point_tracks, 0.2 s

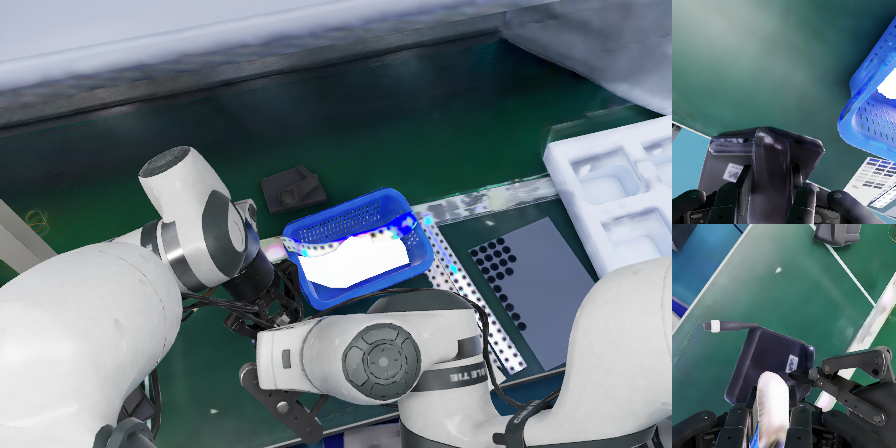R -58 183 849, -29 17 94, -71 -69 -9, 27. L -83 161 921, 35 67 65, 66 -67 34, 37. Camera 1045, 0 -46 -89
0: (317.8, 351.9, 0.736)
1: (307.7, 360.0, 0.851)
2: (284.7, 338.4, 0.847)
10: (250.2, 279.0, 0.843)
11: (295.9, 312.2, 0.931)
12: (271.2, 338.4, 0.911)

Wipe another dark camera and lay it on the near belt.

0: (326.3, 342.5, 0.743)
1: (308.9, 346.0, 0.857)
2: (299.1, 336.9, 0.855)
10: (249.4, 280.1, 0.844)
11: (286.9, 321.7, 0.926)
12: (278.2, 330.9, 0.919)
